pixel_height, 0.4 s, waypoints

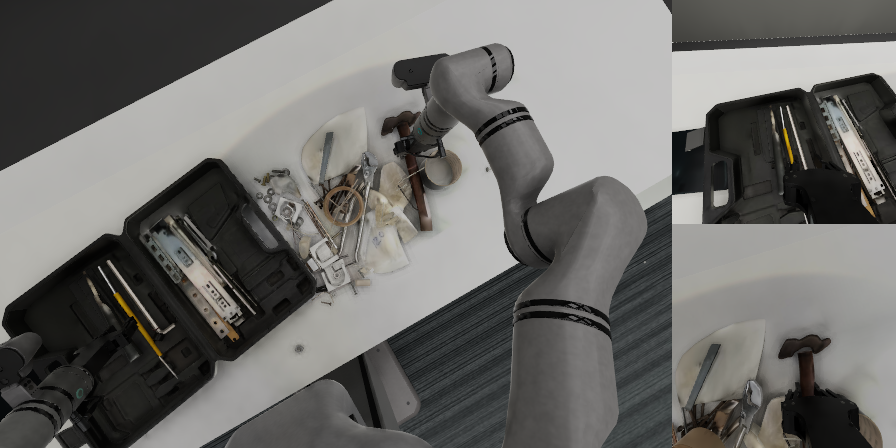R 175 689 215, 0 100 0, 98 0 20, 27. L -392 595 -149, -14 94 31, 91 0 42, 35. Camera 706, 1 100 8, 100 -1 0

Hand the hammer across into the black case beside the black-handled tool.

R412147036500500500473 L137305125496522498501
